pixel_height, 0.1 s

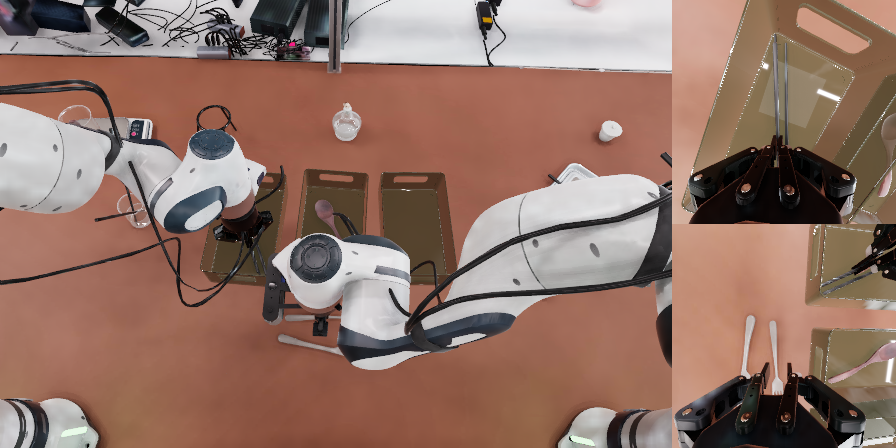R -9 900 257, 1 100 9, 4 -9 99, 32. L -181 933 422, 0 100 -2, 94 0 35, 5. Camera 961, 2 89 45, 100 -2 0

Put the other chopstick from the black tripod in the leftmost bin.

R327309069502495501499 L250238024502500501495
